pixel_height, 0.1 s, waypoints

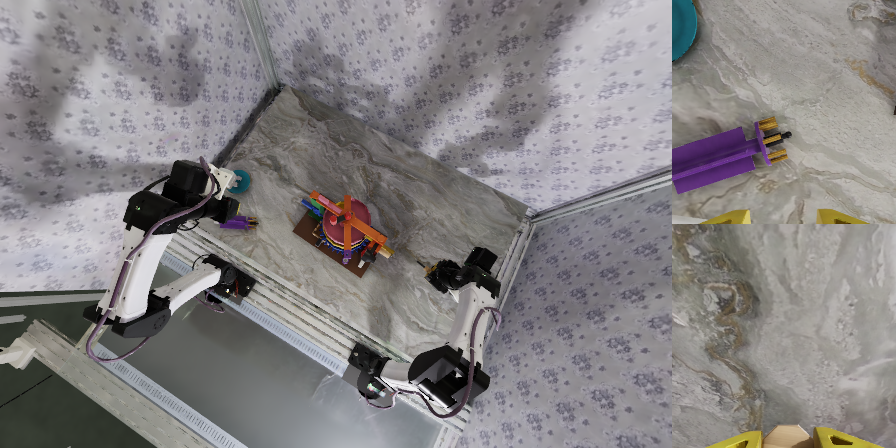R 322 874 34, -18 97 18, -68 1 -73, 15. L -300 693 217, 18 93 34, 94 -5 -35, 20. Camera 942, 0 97 23, 100 0 0

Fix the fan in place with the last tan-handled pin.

R432273068500500501485 L227206225480457495499
